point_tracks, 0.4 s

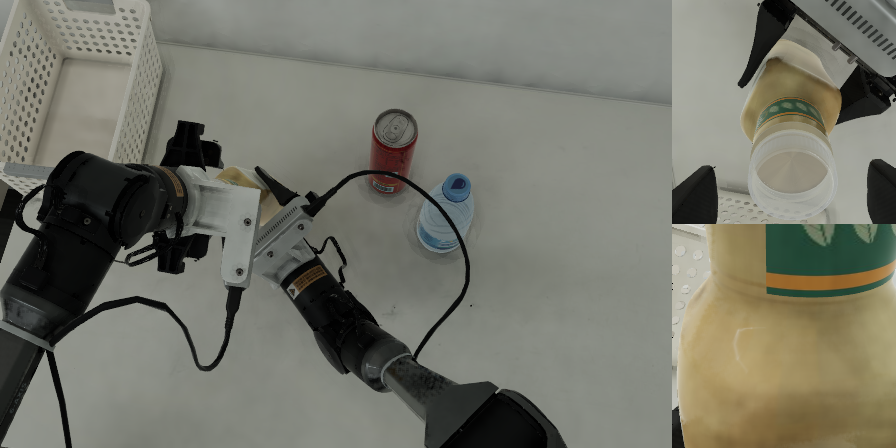R -114 -34 897, -57 -76 31, 75 -64 -16, 65. L -135 -28 760, 18 -5 98, -17 98 8, 62. Camera 931, 0 -36 -93
0: (298.1, 272.3, 0.859)
1: (218.9, 218.8, 0.904)
2: (269.2, 174.4, 0.890)
10: (158.7, 198.5, 0.642)
11: (200.3, 235.6, 0.763)
12: (212.9, 158.2, 0.757)

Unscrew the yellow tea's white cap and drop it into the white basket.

0: (297.9, 272.3, 0.859)
1: (230.9, 208.0, 0.901)
2: (256.7, 185.3, 0.893)
10: (161.1, 197.2, 0.650)
11: (202.3, 234.9, 0.771)
12: (214.3, 158.4, 0.765)
